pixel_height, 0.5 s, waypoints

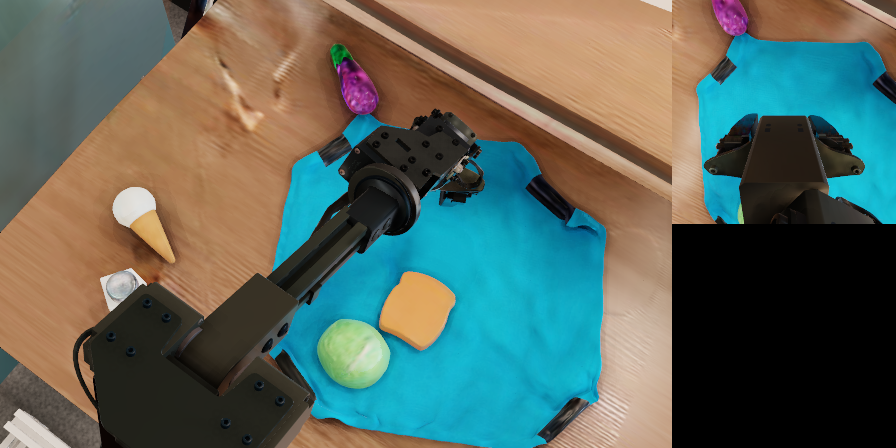R 69 688 324, 0 97 26, 99 4 -14, 52. Camera 754, 0 92 39, 100 0 0

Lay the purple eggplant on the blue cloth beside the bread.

R370101070538462493503
